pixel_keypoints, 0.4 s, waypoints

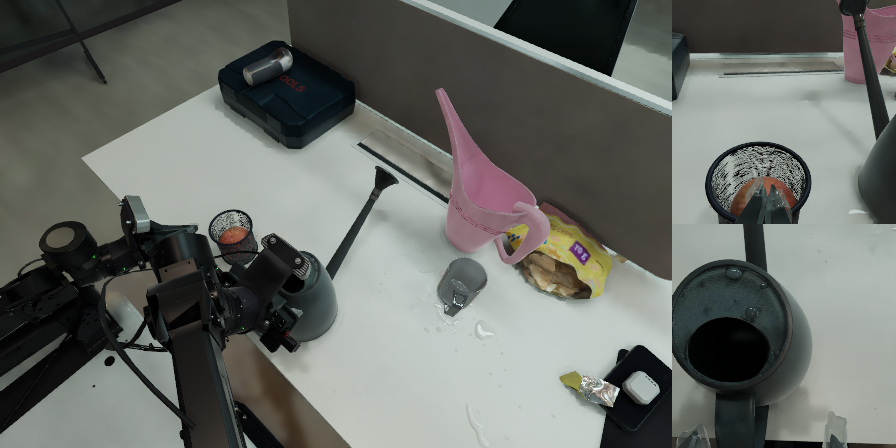R -87 119 554, 36 10 93, 75 56 -35, 53. L -274 11 683, 83 -37 42, 55 67 -50, 0. Camera 732, 1 -56 -83

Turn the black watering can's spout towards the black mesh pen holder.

R382579539407575533440620527 L288547500358514500354503500
